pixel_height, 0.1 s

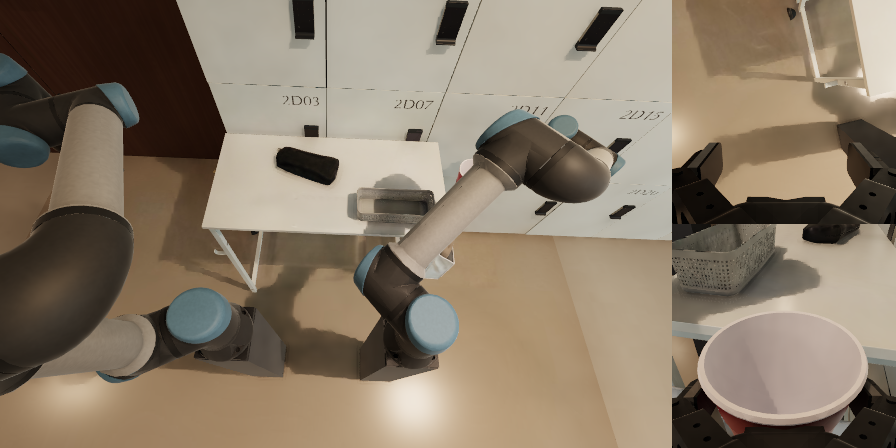R 488 903 680, -90 41 -17, -19 0 98, 85. L -565 664 508, 2 100 8, 96 0 -28, 85. Camera 929, 2 88 47, 100 -2 0

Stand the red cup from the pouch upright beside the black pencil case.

R487148160500504500500 L104168265500500500501
